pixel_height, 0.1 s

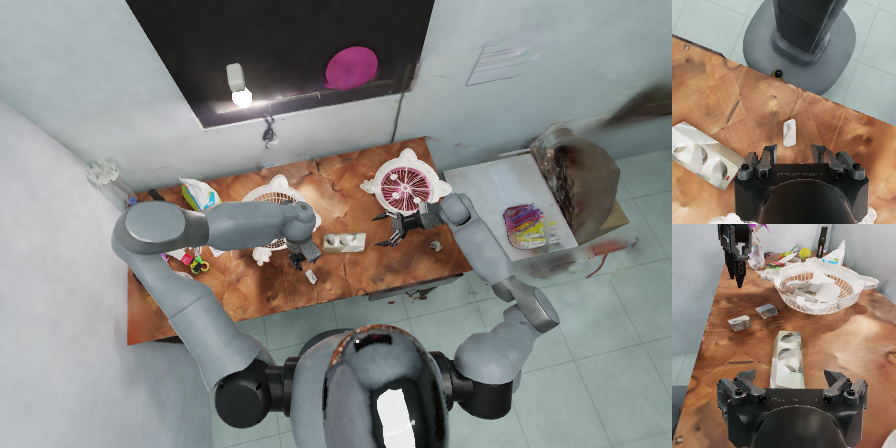R 116 1128 407, -82 58 -4, -4 0 100, 90. L -111 1102 280, 3 99 -15, -82 -6 -56, 46. Camera 1239, -1 93 36, 100 2 0

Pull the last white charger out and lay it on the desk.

done
